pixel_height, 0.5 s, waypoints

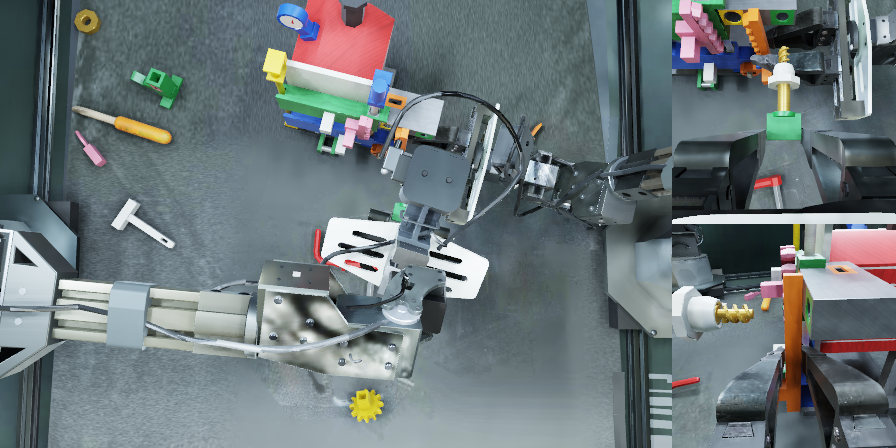R 72 607 146, -97 2 26, 26 -1 97, 11. L 69 549 46, 15 87 47, 96 -2 -27, 25. Camera 719, -1 100 8, 100 1 0

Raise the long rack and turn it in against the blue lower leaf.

R398146109499500499497 L405212170500499500475
